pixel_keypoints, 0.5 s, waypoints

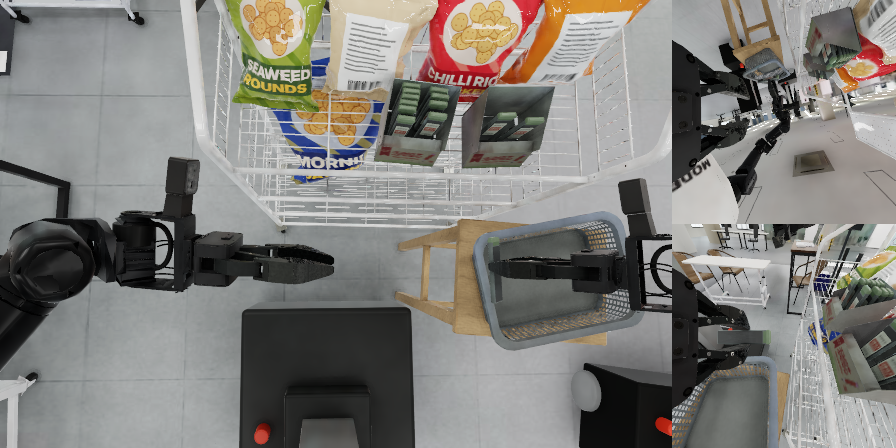R 281 72 654, -67 3 74, 74 -4 67, 28. L -13 54 504, 100 7 1, 0 17 -99, 43. Camera 697, 3 -11 -99

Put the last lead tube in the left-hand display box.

R717534441628526357628521369 L455522533544541530539525535
